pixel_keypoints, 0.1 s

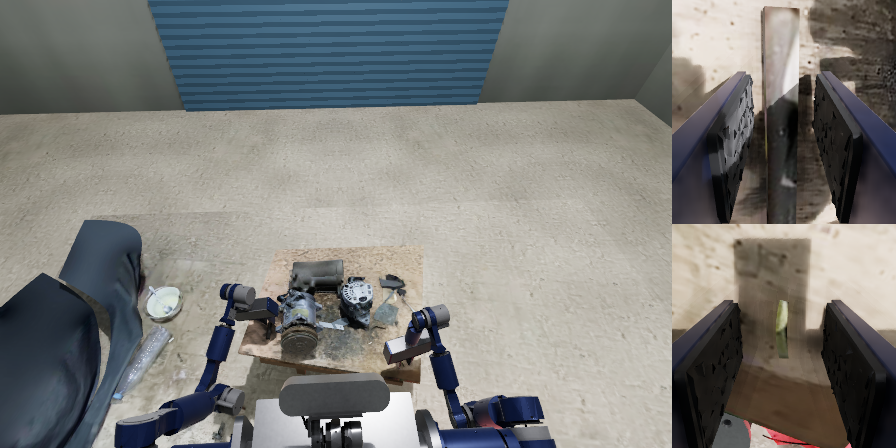R 233 482 1215, 0 68 73, 95 -22 21, 33. L -253 363 1318, 27 51 82, 96 -17 -21, 25. Camera 1230, 0 -68 -73

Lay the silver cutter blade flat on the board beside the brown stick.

R572680488558706488575699490 L418630483437644485428645484
